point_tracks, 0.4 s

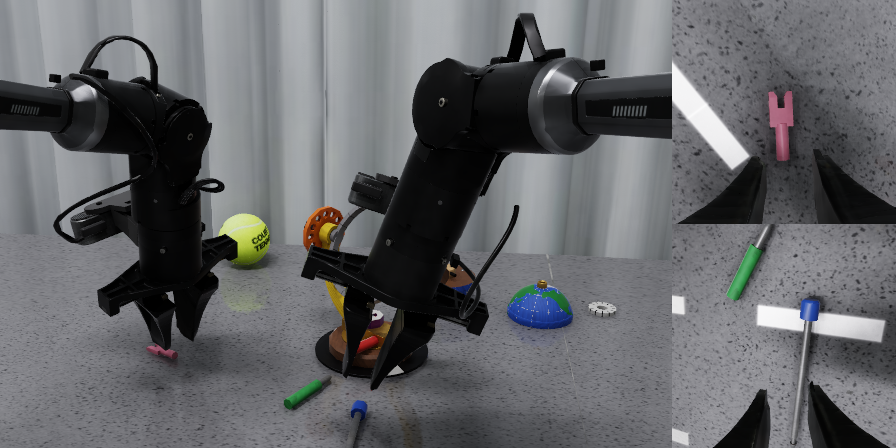R 23 110 652, -32 85 41, 95 32 6, 19. L -161 105 803, -8 84 54, 70 -34 63, 24. Camera 391, 0 -95 -32
0: (418.5, 234.7, 0.603)
1: (342.1, 354.0, 0.651)
2: (387.6, 368.9, 0.653)
10: (168.9, 228.2, 0.738)
11: (191.5, 320.4, 0.817)
12: (154.3, 339.3, 0.789)

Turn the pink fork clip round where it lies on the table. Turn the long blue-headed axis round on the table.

0: (393.9, 259.5, 0.606)
1: (341.4, 372.8, 0.669)
2: (387.4, 384.9, 0.666)
10: (167.0, 230.9, 0.740)
11: (185.5, 322.2, 0.819)
12: (147.7, 339.7, 0.792)
